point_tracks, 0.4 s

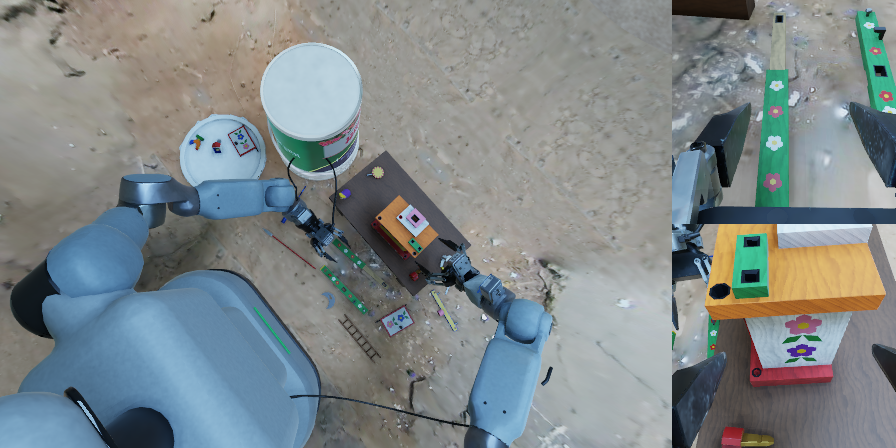R 253 74 956, -52 -46 72, 73 -67 9, 92. L 21 100 1142, 64 63 43, -66 75 -10, 63. Camera 1205, 0 -14 -99
0: (461.7, 275.5, 0.870)
1: (413.4, 264.5, 0.951)
2: (442.0, 236.9, 0.961)
10: (318.2, 231.7, 1.090)
11: (334.1, 263.8, 1.138)
12: (350.7, 244.7, 1.147)

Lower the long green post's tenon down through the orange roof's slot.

0: (461.6, 275.5, 0.870)
1: (413.2, 264.7, 0.951)
2: (442.1, 236.8, 0.961)
10: (323.0, 231.0, 1.096)
11: (338.5, 263.0, 1.145)
12: (355.1, 243.8, 1.153)
